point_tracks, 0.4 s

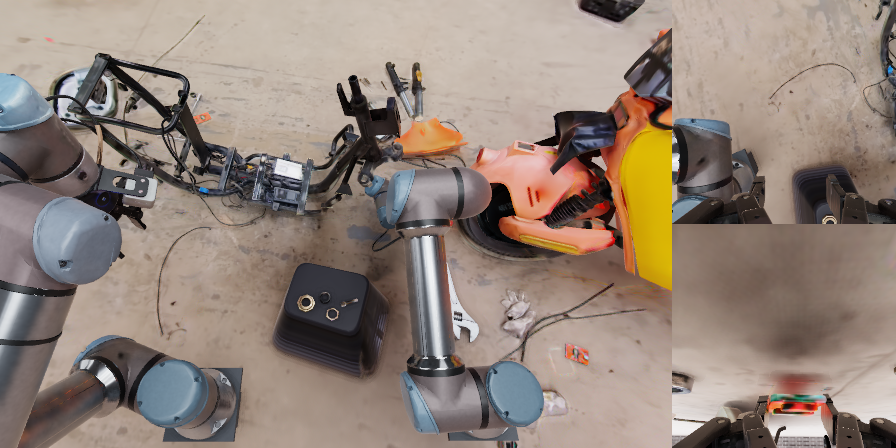R 384 -26 1390, 84 34 43, 8 -85 52, 50. L -370 26 664, -2 52 86, 40 -78 48, 57. Camera 1201, 2 -51 -86
0: (414.6, 205.5, 1.339)
1: (439.3, 224.9, 1.372)
2: (438.1, 209.2, 1.408)
10: (91.9, 200.3, 0.561)
11: (142.6, 221.8, 0.683)
12: (113.9, 256.4, 0.646)

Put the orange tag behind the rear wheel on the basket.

0: (414.2, 206.5, 1.336)
1: (438.6, 220.4, 1.382)
2: (437.8, 213.6, 1.397)
10: (91.9, 200.2, 0.561)
11: (142.6, 221.6, 0.683)
12: (113.8, 256.4, 0.646)
